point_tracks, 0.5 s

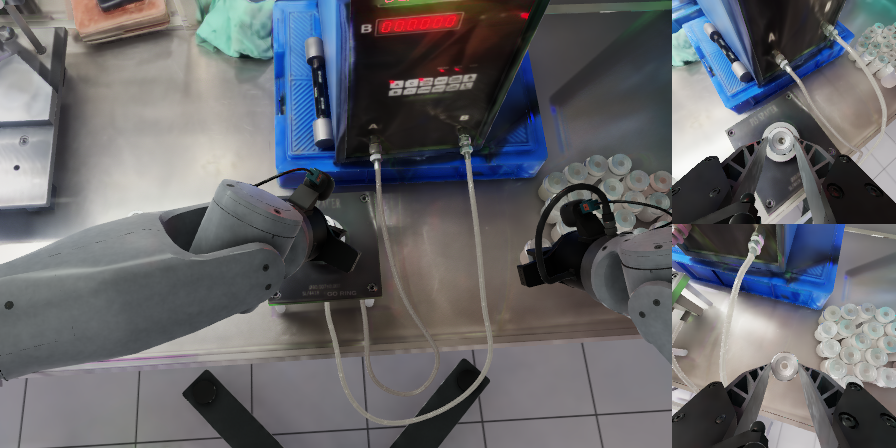R 270 34 807, -14 -9 99, 95 -28 11, 29. L -21 8 771, 24 -7 97, 86 47 -18, 29. Camera 879, 0 -35 -94
0: (593.3, 264.1, 0.689)
1: (525.3, 255.2, 0.805)
2: (560.0, 244.2, 0.810)
10: (289.6, 239.0, 0.654)
11: (336.6, 239.7, 0.766)
12: (302.5, 221.0, 0.775)

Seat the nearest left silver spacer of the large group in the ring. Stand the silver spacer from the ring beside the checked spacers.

0: (602.4, 240.7, 0.622)
1: (529.9, 232.5, 0.738)
2: (556.5, 222.4, 0.742)
10: (270.5, 223.9, 0.636)
11: (316.4, 223.0, 0.749)
12: (291.1, 209.5, 0.756)
